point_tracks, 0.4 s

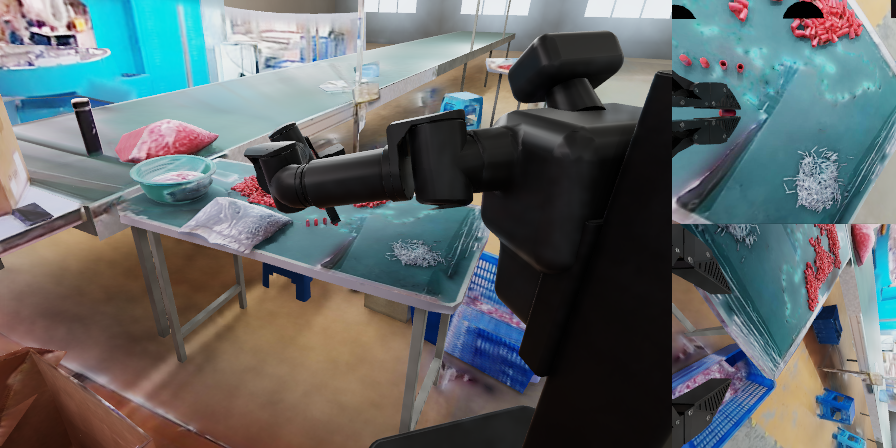R 516 -32 1188, -34 19 92, 91 -17 37, 108. L -4 -17 1240, 38 76 53, 28 45 -85, 10. Camera 635, 1 -88 -47
0: (548.9, 203.3, 1.077)
1: (498.0, 216.6, 1.164)
2: (531.4, 209.4, 1.211)
10: (318.8, 186.2, 1.176)
11: (336.1, 220.6, 1.227)
12: (333.4, 216.2, 1.252)

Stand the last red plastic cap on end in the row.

10: (334.5, 176.4, 1.209)
11: (340.3, 213.5, 1.260)
12: (339.2, 210.6, 1.277)
